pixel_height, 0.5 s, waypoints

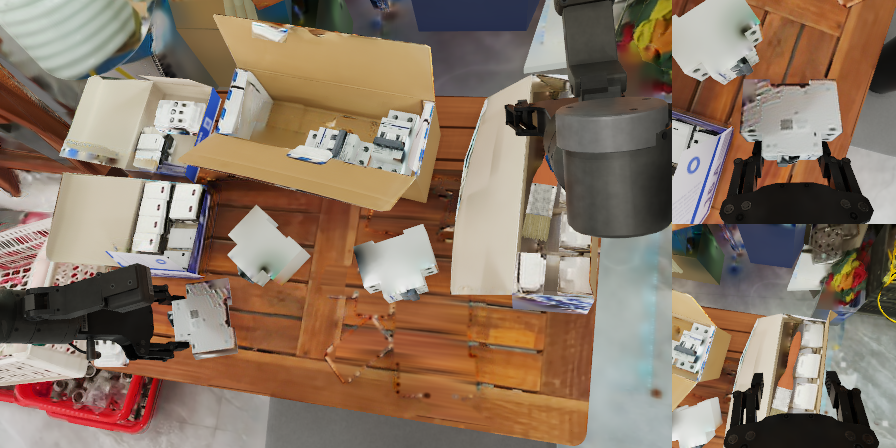R 60 614 298, -1 82 58, 100 0 2, 61. L -413 787 137, 49 87 8, 17 -1 -98, 52. Camera 839, -24 92 30, 97 25 0

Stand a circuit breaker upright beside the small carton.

R561104225500500500499 L175319077493493540486
